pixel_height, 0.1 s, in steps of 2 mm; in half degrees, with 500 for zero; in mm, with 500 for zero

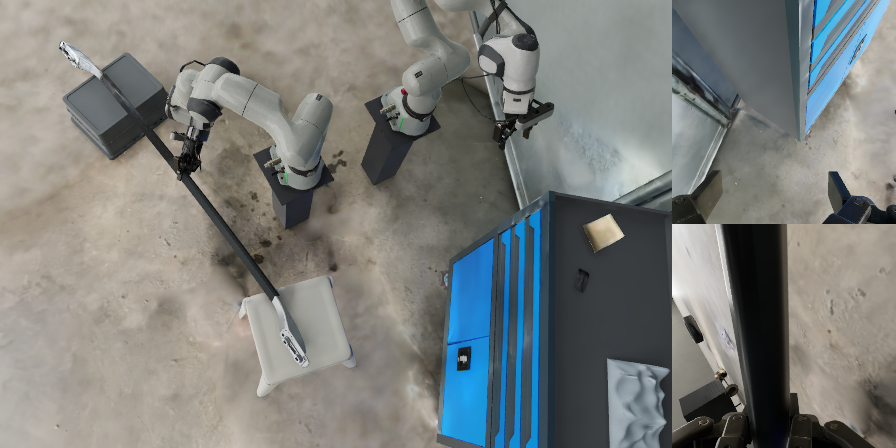R -439 1999 812, -31 52 -80, 57 77 28, 28. L 708 1363 714, 26 88 -41, -88 4 -47, 88. Camera 2312, 10 95 30, 99 -10 0

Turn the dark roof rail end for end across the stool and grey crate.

R183179150499501498472 L514144475500500500501
